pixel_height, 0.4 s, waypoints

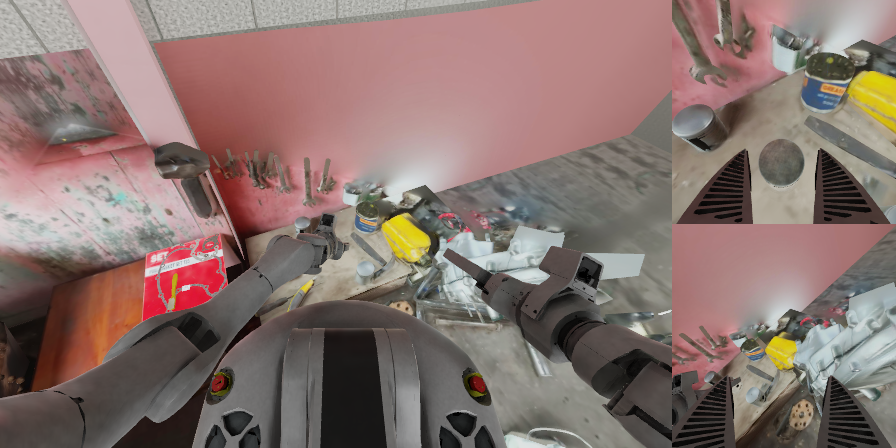R 286 483 289, -3 63 77, 88 38 -28, 119. L -5 760 555, 16 76 63, 97 0 -25, 87. Base. Camera 826, 0 77 64, 100 0 0

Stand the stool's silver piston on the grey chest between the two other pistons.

R475268343 L331240123500499500501 B500500500
